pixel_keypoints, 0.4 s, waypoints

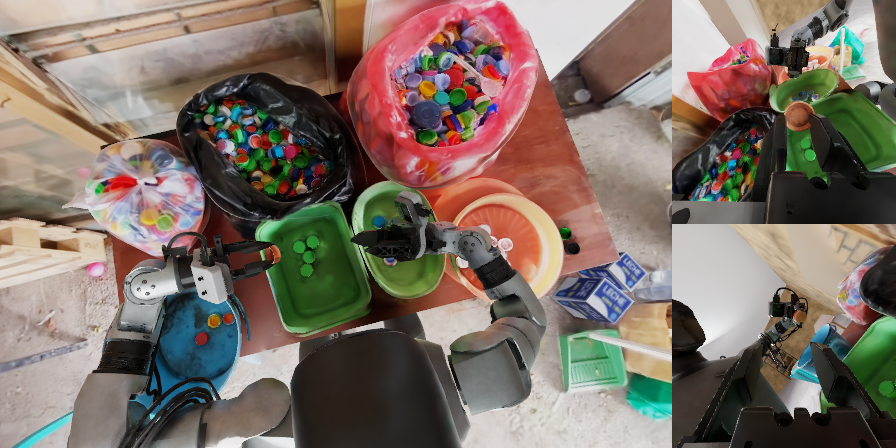R 47 36 512, -92 5 -38, -38 -22 90, 50. L -109 50 492, 92 -18 35, 10 97 23, 23. Camera 724, 0 -16 -99

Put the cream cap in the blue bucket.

R628536478584547476559522498 L291653468377621532372591540
